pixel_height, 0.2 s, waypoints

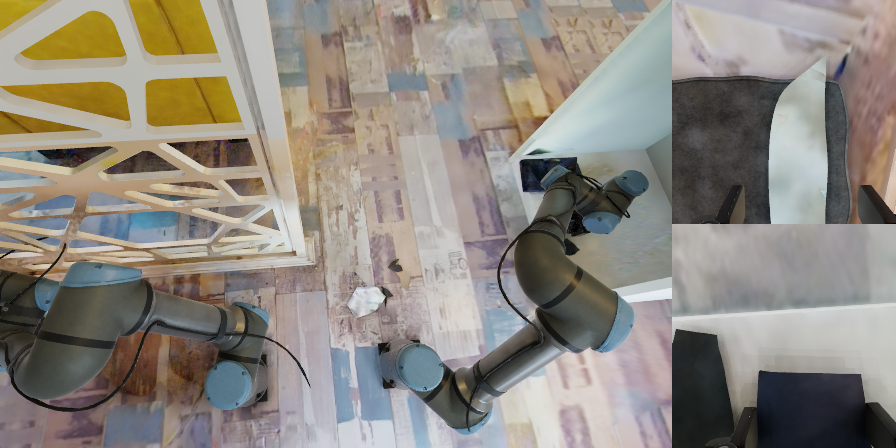R 850 1129 431, 0 100 0, -7 0 100, 70. L -883 1135 130, -26 96 -10, -35 0 93, 75. Camera 1210, 3 94 35, 100 -4 0

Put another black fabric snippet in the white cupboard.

R561223073500500500459 L039307075500500500501
